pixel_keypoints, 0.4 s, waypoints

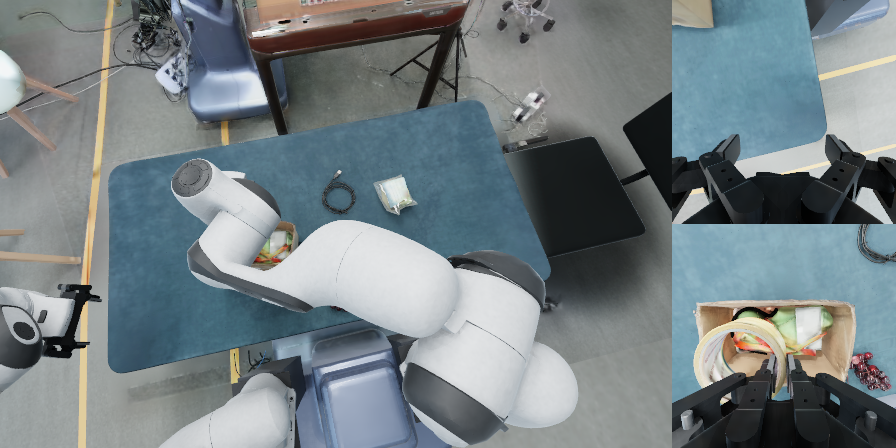R -230 22 809, -1 29 96, 100 7 -2, 10. L -551 218 704, 0 34 94, -3 94 -34, 85. Camera 1022, 0 -31 -95

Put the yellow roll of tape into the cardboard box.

R386492511399514509406514509 L209640500248684499263607502
